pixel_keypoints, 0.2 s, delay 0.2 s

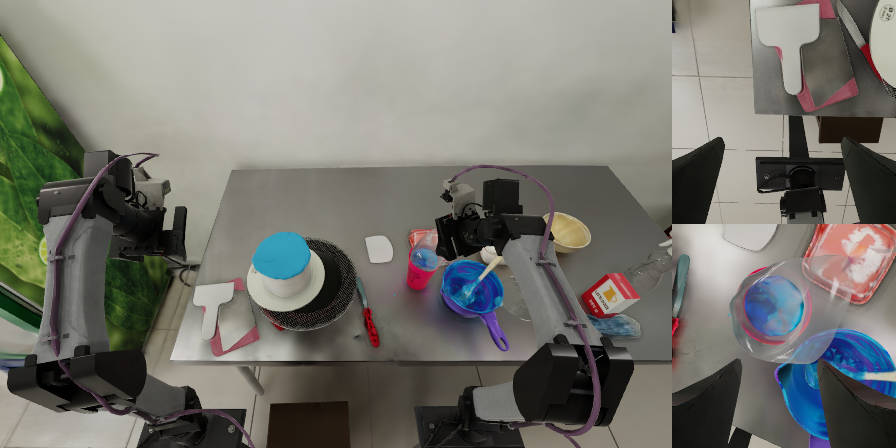R 276 55 793, -30 3 95, 90 -31 29, 56. L -368 66 682, -1 27 96, 100 -1 1, 87. Camera 867, 0 -65 -76

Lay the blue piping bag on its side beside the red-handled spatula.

R642536511593540504615522508
